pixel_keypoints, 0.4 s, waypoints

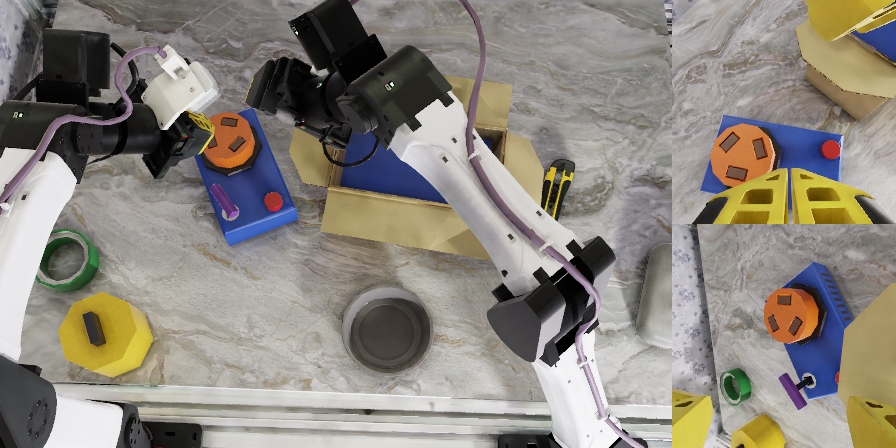R -62 -142 791, -53 -4 85, 80 32 51, 69. L -166 -120 793, 60 -13 79, 55 78 -30, 0. Camera 935, -2 -35 -94

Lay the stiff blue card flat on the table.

R509316495433308501486353494 L297356500384373497372347504
